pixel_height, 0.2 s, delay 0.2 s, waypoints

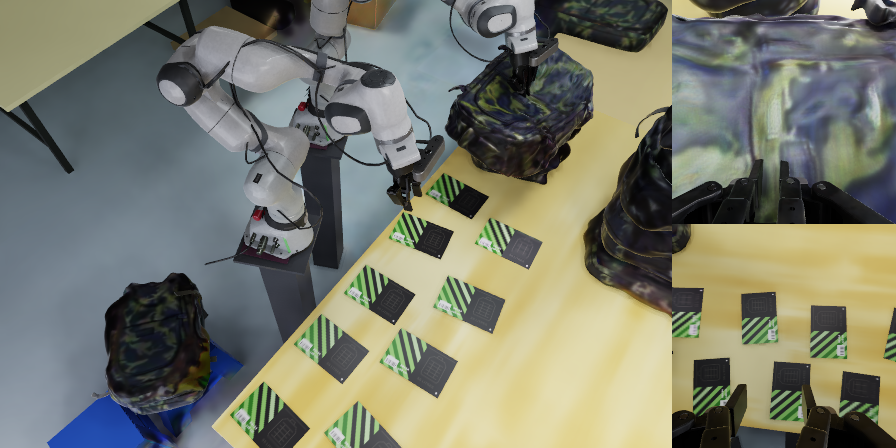R 153 994 778, 27 95 -17, -54 0 -84, 49. L 567 1105 1286, 25 93 -28, -74 0 -67, 17. Camera 1517, -3 81 58, 100 4 0

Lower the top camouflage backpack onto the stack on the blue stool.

R426208518518540519499 L506128392500525500484
